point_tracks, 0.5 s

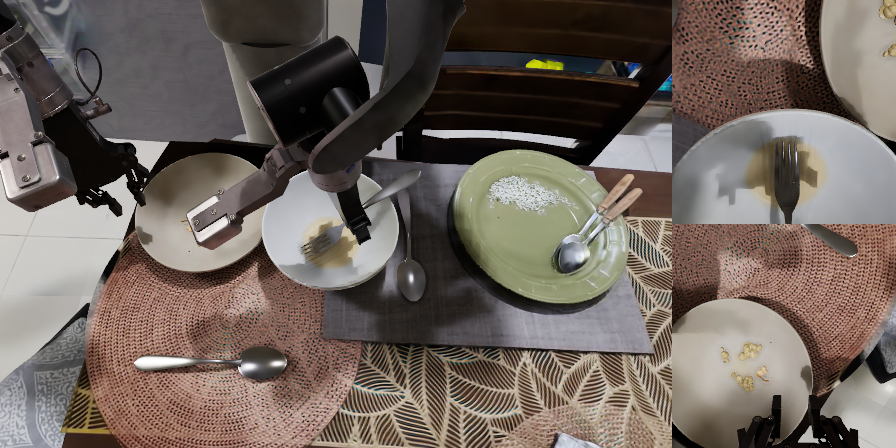R -266 -31 495, 18 64 75, -89 42 -15, 24. L 18 -9 544, 13 37 92, -47 -79 39, 6. Camera 552, 3 -46 -89
0: (57.5, 119.5, 0.405)
1: (141.8, 192.1, 0.498)
2: (108.0, 206.4, 0.492)
10: (337.9, 176.2, 0.434)
11: (344.6, 210.5, 0.549)
12: (353.6, 225.2, 0.539)

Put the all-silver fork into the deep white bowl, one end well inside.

0: (57.4, 119.5, 0.405)
1: (141.5, 192.2, 0.498)
2: (108.3, 206.3, 0.492)
10: (337.7, 176.2, 0.434)
11: (341.5, 205.7, 0.553)
12: (356.6, 230.2, 0.536)
